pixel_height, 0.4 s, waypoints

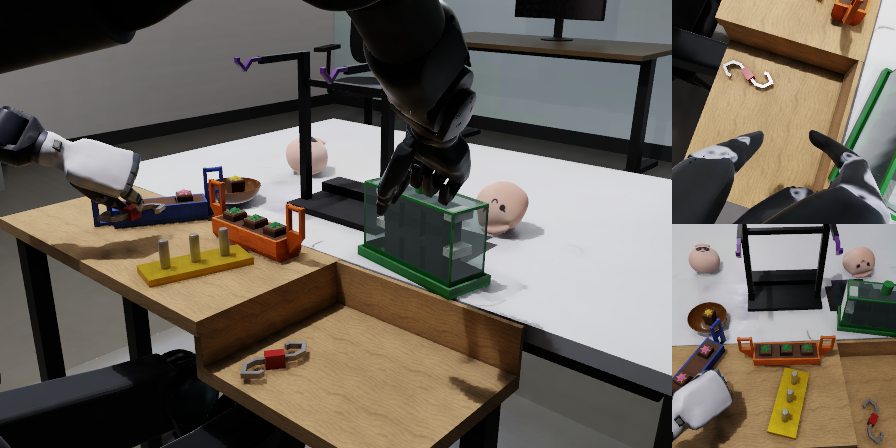R 61 267 804, -45 87 21, 42 0 91, 35, tips -4 92 169, -5 145 186, -15 93 120, -33 96 122, -55 97 119. L -330 362 1057, 18 80 56, 95 1 -32, 14, tips 0 113 157, 0 152 167, 8 104 106, 27 105 107, 46 109 110. Camera 418, 0 34 94, 100 1 0

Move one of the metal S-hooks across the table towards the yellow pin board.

R387202151500500500497t500501500i500500500 L129227033499498499486t500500500
